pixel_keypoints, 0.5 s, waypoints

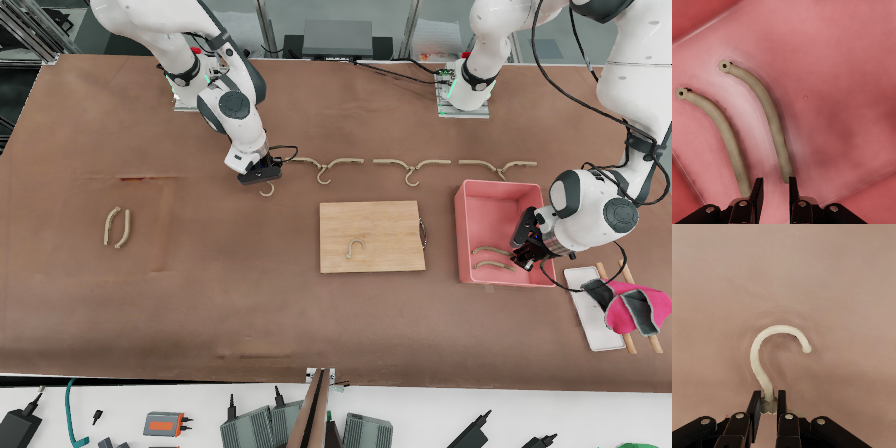R -236 -161 986, -2 31 95, -97 22 -9, 17. L 564 99 905, -1 32 95, 54 -79 27, 25. Camera 932, 0 -32 -95

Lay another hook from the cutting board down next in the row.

R395377512410407509404408512 L706534500682537501676558498
